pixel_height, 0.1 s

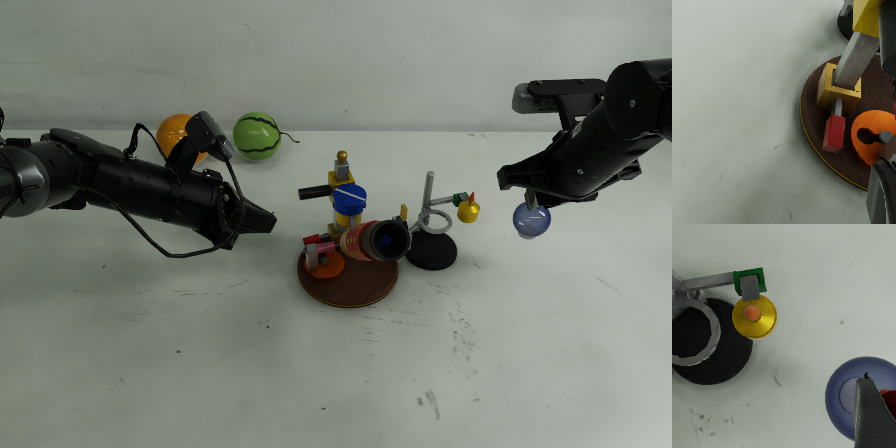R 238 410 500, -7 87 49, 99 0 14, 13. L -80 448 497, 79 55 27, 41 -14 -90, 0. Camera 527, 1 67 74, 100 -1 0

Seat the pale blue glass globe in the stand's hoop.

R502191130501489500487 L264221080500500500500
